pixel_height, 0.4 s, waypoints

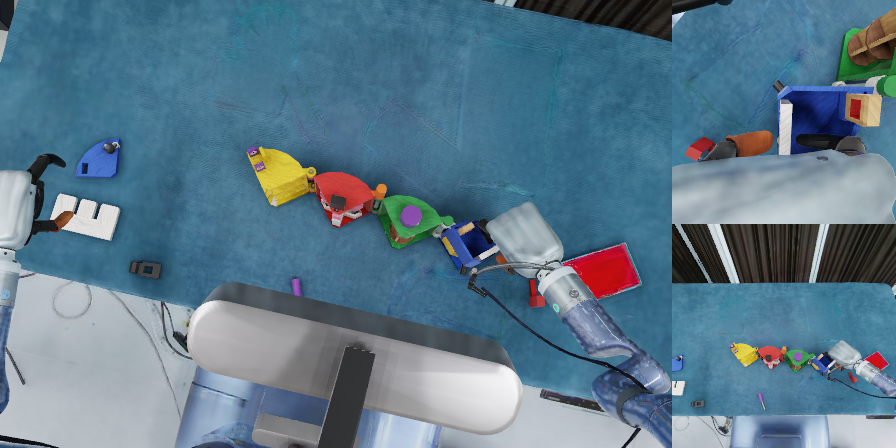R 265 996 144, -16 99 -6, -51 -3 86, 21, tips 3 102 107, -8 122 133, -13 79 74, -29 85 66, -47 88 59. L -407 879 214, 48 80 36, -3 -40 92, 65, tips 1 90 126, 14 148 136, 23 76 92, 36 81 76, 55 87 71. Camera 1103, 0 98 18, 100 0 0

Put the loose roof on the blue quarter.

R520256161506510503508t500500499i500500500l500500500 L088155113470499526467t498510489i501481499m500500500
